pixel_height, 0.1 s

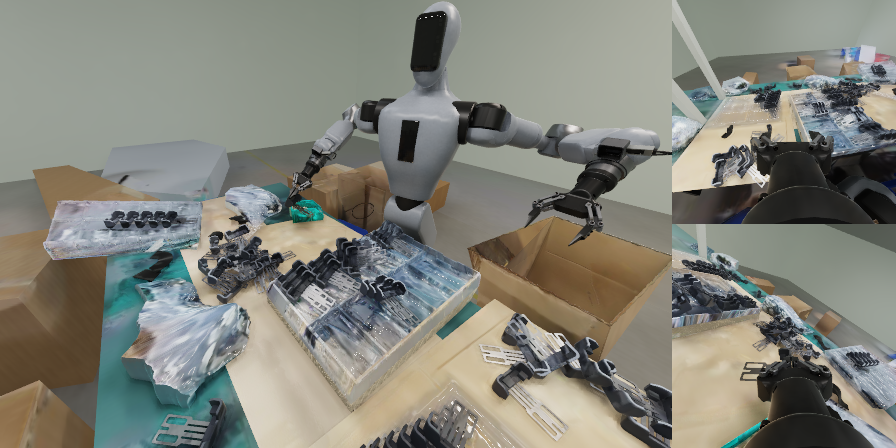R -194 415 942, -50 50 -71, -85 -44 29, 5. L 493 310 489, -71 58 -40, -49 1 87, 90. Camera 582, 0 50 87, 100 0 0

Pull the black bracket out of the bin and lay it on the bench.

R289210125496509479495
